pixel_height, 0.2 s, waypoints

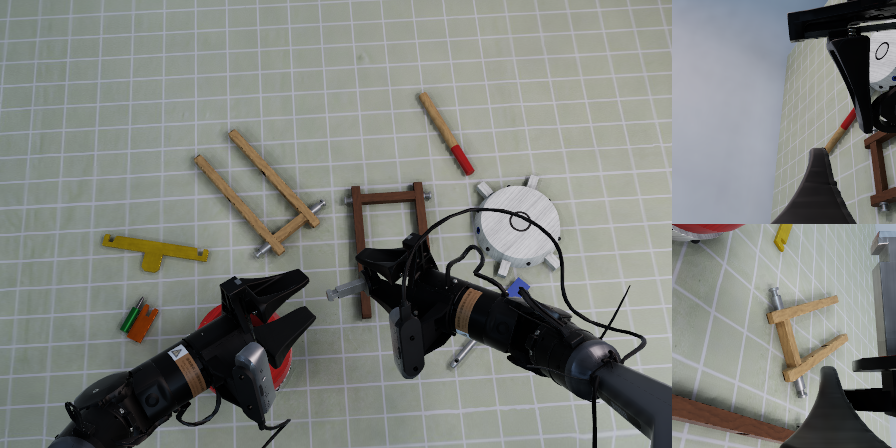R 40 942 317, -76 44 47, -14 -83 55, 36. L -39 880 264, 79 19 58, 10 89 -44, 52. Camera 1074, 0 93 37, 100 0 0

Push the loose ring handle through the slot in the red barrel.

R368287107495516475464 L256307200511472518504
